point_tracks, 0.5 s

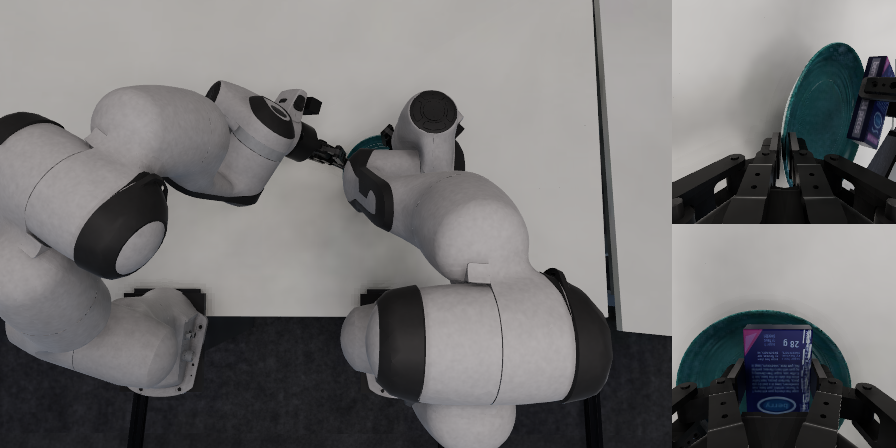R 141 -126 1127, 0 11 99, 72 69 -8, 48. L 15 -128 1161, 70 27 66, 65 12 -75, 6. Camera 1206, 0 -11 -99
0: (413.5, 147.4, 1.008)
1: (393.2, 151.0, 1.130)
2: (417.5, 173.5, 1.124)
10: (300.6, 142.5, 1.082)
11: (347.4, 163.5, 1.152)
12: (339.0, 163.0, 1.171)

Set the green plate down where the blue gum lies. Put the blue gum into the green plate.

0: (419.8, 147.9, 1.000)
1: (404.4, 160.5, 1.120)
2: (417.3, 165.0, 1.119)
10: (310.2, 143.5, 1.116)
11: (353.8, 161.3, 1.190)
12: (347.3, 161.5, 1.205)
